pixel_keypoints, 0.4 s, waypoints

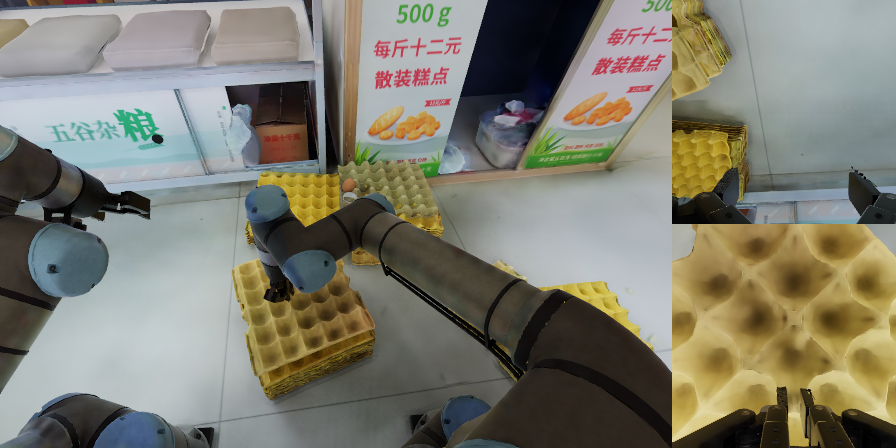R -118 168 793, 0 66 75, -38 69 -61, 13. L -433 -18 679, -1 24 97, -100 5 -2, 87. Camera 920, 0 -67 -74

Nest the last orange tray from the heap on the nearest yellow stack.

R446570523455606515450615525 L249459500264488500319485500
